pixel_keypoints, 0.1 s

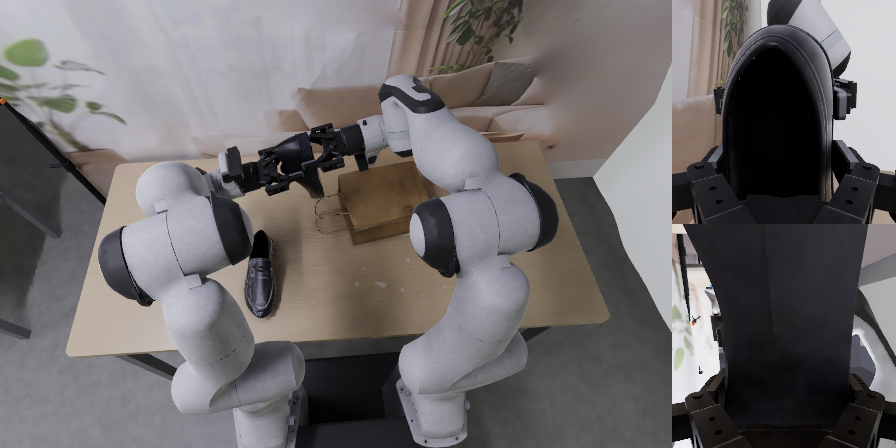R -84 -180 1014, -96 27 0, 23 82 -53, 71. L -104 -160 1043, 96 -28 -1, 24 84 -48, 68. Camera 1157, -1 -50 -86

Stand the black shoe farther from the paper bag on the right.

R512377500464374504471418496 L417429500463420509459399491
